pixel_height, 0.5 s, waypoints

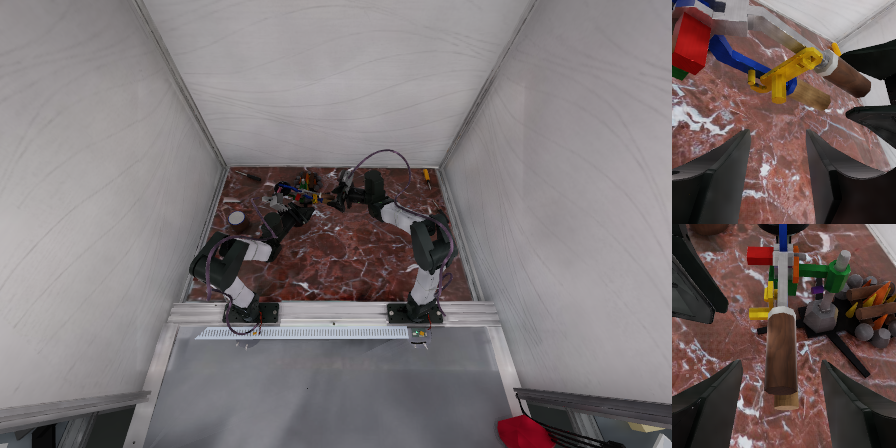R -5 781 591, -93 21 32, 30 -11 95, 56. L -102 816 553, 47 7 88, 64 -71 -29, 37. Camera 964, 1 86 51, 100 -1 0

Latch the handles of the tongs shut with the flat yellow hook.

R332197183499500501501 L308210148500500500499
